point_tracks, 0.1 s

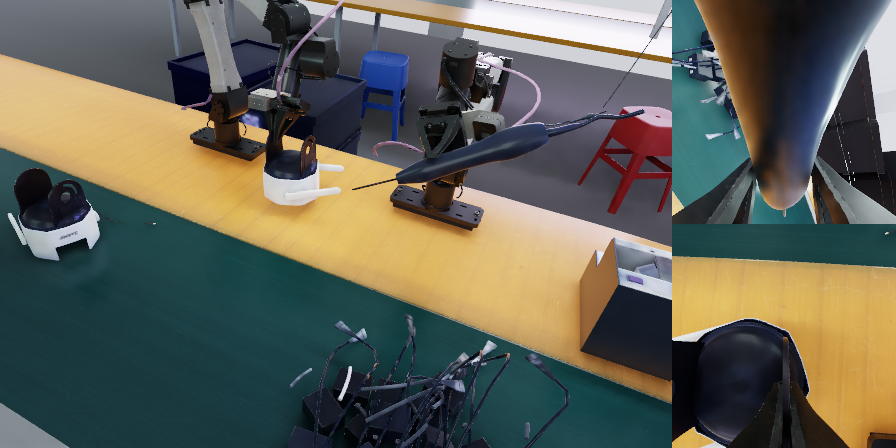R -129 -181 983, -24 96 13, -92 -26 28, 3. L 154 -93 716, -31 73 -61, -34 -68 -65, 35. Camera 580, 7 -81 -58
0: (287.6, 82.0, 0.967)
1: (279.9, 140.0, 0.980)
2: (270.3, 137.7, 0.986)
10: (448.1, 117.6, 0.789)
11: (431.8, 149.4, 0.698)
12: (439.1, 176.8, 0.734)

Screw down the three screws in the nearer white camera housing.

0: (287.3, 90.9, 0.976)
1: (274.8, 147.0, 0.981)
2: (266.6, 144.6, 0.986)
10: (448.1, 117.6, 0.789)
11: (434.2, 158.5, 0.709)
12: (436.8, 168.4, 0.722)
